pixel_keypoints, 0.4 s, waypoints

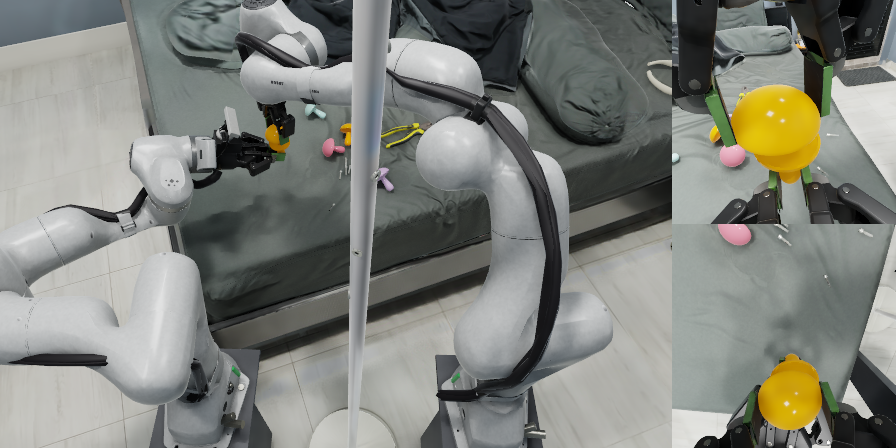R -141 -220 1204, 0 56 83, 57 68 -46, 57. L -143 -178 1255, 91 -7 40, 30 77 -56, 21. Camera 1138, -1 -55 -83

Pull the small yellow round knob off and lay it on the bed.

R436303494438355487446369501 L396395501444397506443390497
